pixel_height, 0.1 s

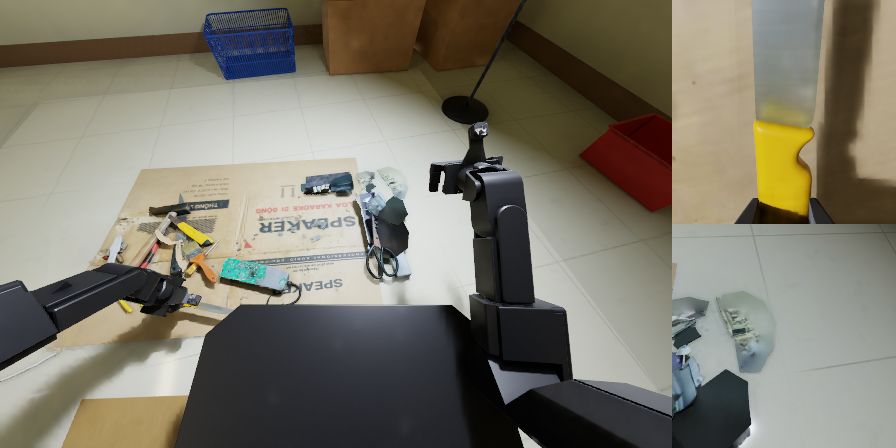R 292 388 382, 8 56 82, 99 -14 0, 99. L -462 678 120, -1 100 -4, -16 -4 -99, 20. Base. Camera 743, 0 86 50, 100 0 0

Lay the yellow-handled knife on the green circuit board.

R453169355500500500500 L187295073502502501480 B500500500
